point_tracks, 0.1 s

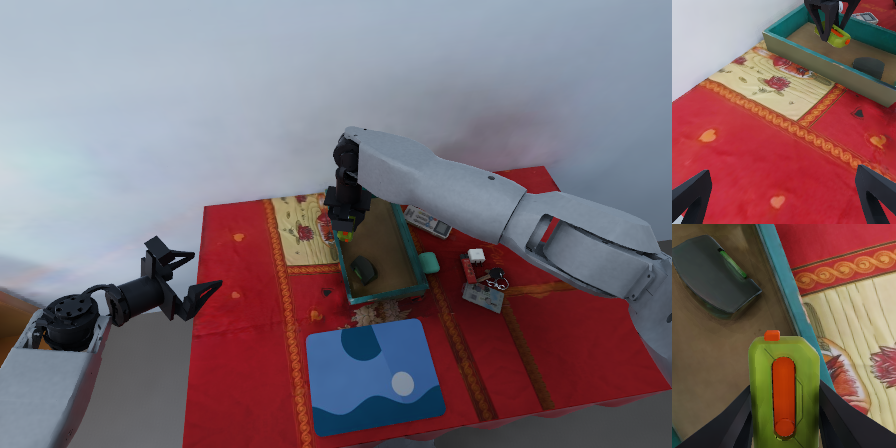R 26 5 808, -2 73 68, -99 -13 10, 37. L -259 90 644, 60 -26 76, 73 57 -38, 90. Base. Head -8 56. Camera 775, -1 -54 -84
0: (349.1, 186.0, 0.726)
1: (358.3, 227.4, 0.805)
2: (335.1, 224.4, 0.811)
10: (137.3, 296.8, 0.553)
11: (219.2, 288.6, 0.623)
12: (186.7, 253.6, 0.665)
base: (0.000, 0.000, 0.000)
head: (-0.143, 0.977)

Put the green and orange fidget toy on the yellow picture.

0: (323.9, 190.3, 0.720)
1: (336.0, 229.3, 0.803)
2: (317.9, 231.0, 0.801)
10: (137.4, 296.8, 0.553)
11: (219.3, 288.5, 0.623)
12: (186.8, 253.6, 0.665)
